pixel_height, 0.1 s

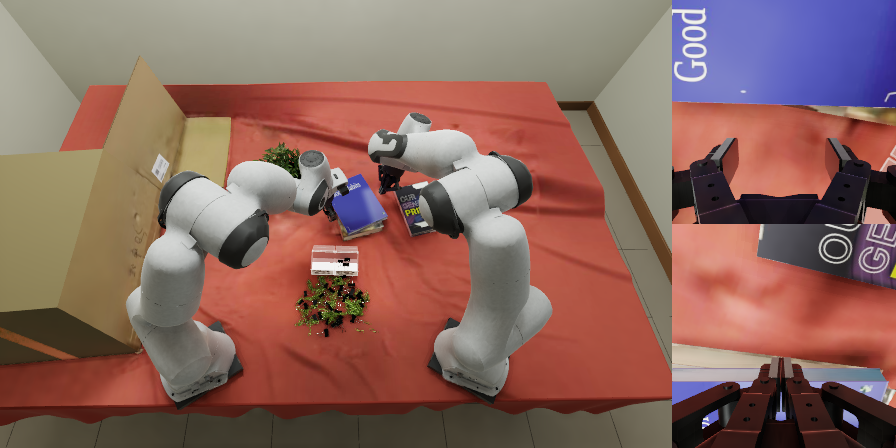R 181 1101 755, -24 96 -13, 45 -2 -89, 1. L -25 1108 664, 11 99 7, 46 1 -89, 60. Camera 1181, 1 88 48, 100 -1 0

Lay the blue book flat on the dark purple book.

R381190062502502499499 L330211057500503499499
